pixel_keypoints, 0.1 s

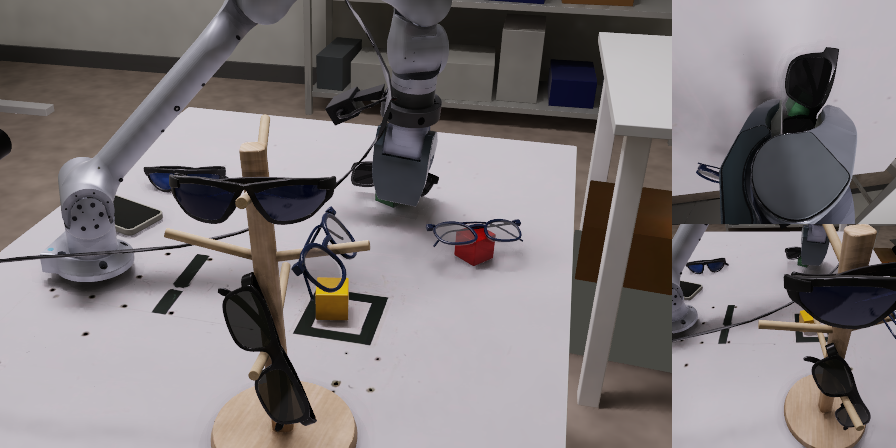R 105 -58 1274, -5 82 57, 29 -54 79, 60. Camera 594, 0 -88 -48

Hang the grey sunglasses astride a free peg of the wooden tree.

R574341498560459501570427495
